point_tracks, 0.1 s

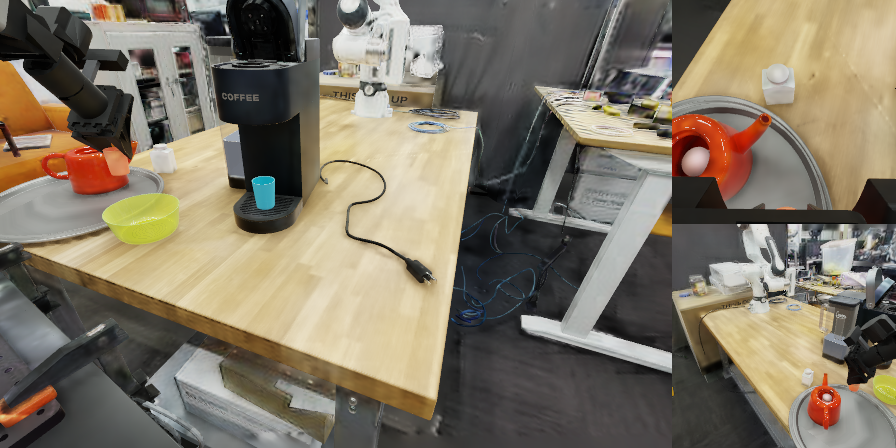R -436 -141 658, 2 32 95, 100 6 -4, 35. Camera 323, 2 -86 -51
0: (70.9, 115.8, 0.544)
1: (104.8, 153.0, 0.659)
2: (131.3, 154.3, 0.657)

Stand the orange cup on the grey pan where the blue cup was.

0: (40.2, 121.8, 0.521)
1: (84.0, 158.4, 0.636)
2: (107.7, 159.5, 0.633)
